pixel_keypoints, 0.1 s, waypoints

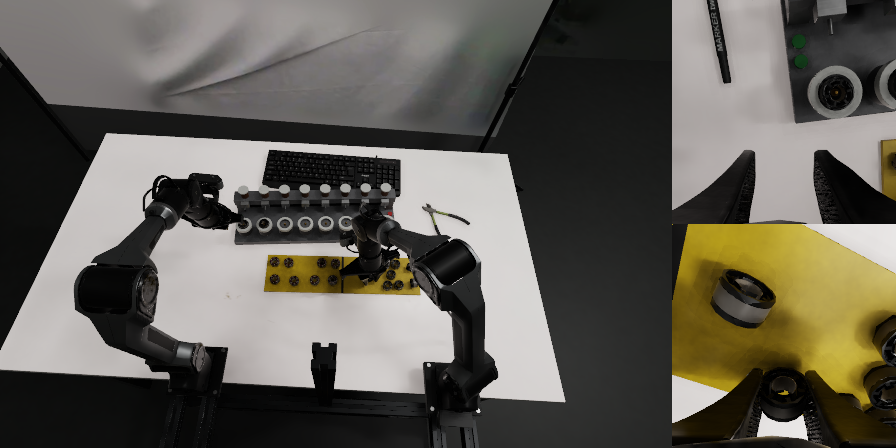R 91 148 1019, 6 65 76, 93 -32 20, 24. L -307 -1 971, 1 27 96, 99 9 -4, 34. Camera 983, 2 -50 -86

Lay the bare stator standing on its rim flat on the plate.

R536562473523587493532579494 L367479500392502500375499500
